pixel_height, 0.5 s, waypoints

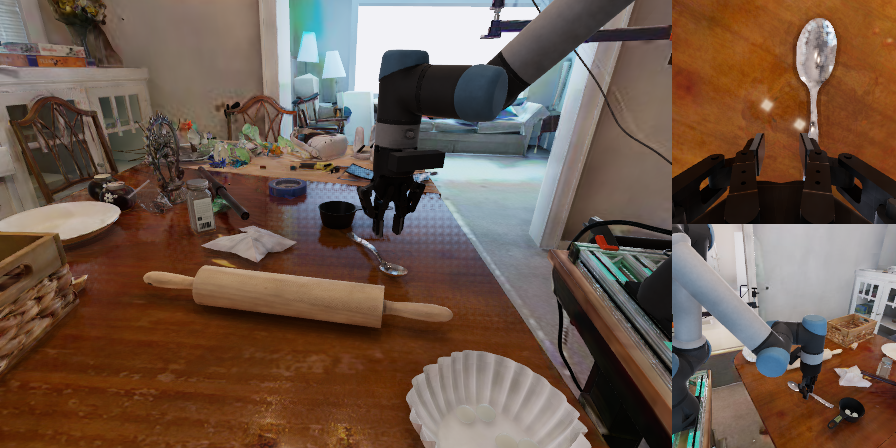R 108 274 623, 0 100 0, -92 0 -39, 33. Camera 329, 1 40 92, 100 -3 0

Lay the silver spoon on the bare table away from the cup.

R371240028500501500501
